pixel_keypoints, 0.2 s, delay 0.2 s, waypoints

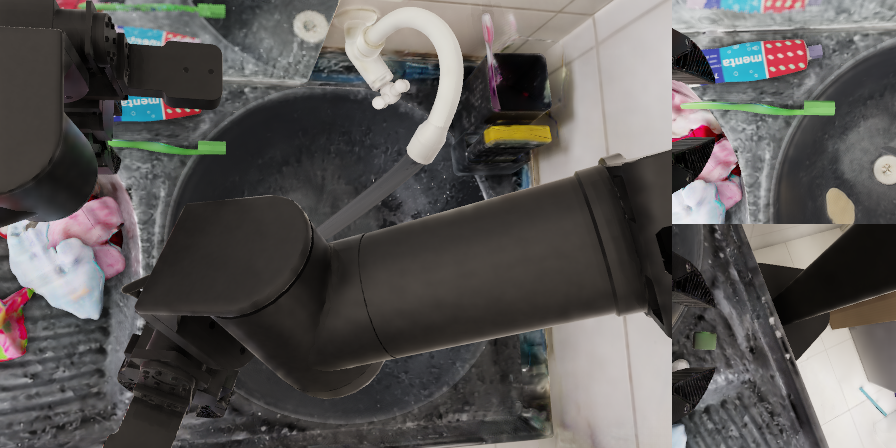R -169 178 605, -29 47 83, -92 -37 -11, 54. L -253 -100 641, -18 14 97, 3 99 -13, 49. Camera 726, 20 -13 -97

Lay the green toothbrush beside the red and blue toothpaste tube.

R344741418375801435296762431 L233309422264422437265312438
